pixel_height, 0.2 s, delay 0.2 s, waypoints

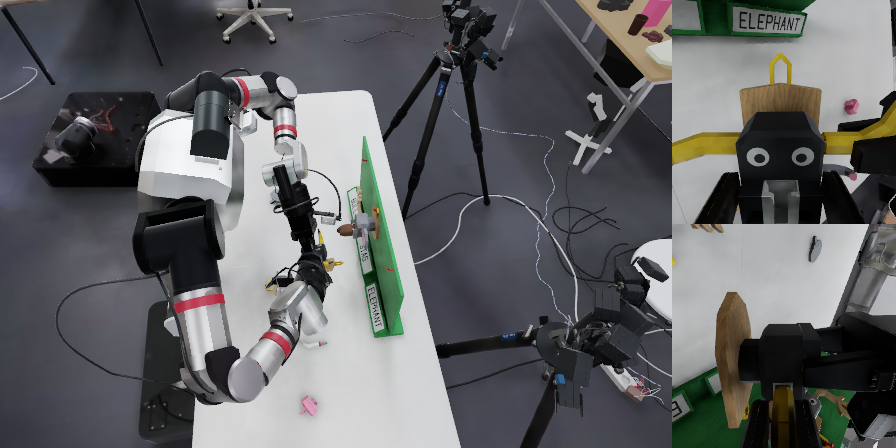R -60 1061 604, 7 56 82, -24 -79 56, 16. L -85 1081 668, 26 79 -56, -7 -56 -82, 56. Camera 1285, 0 82 57, 100 0 0

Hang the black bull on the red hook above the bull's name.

R317262221500500500484 L309247204499500500459
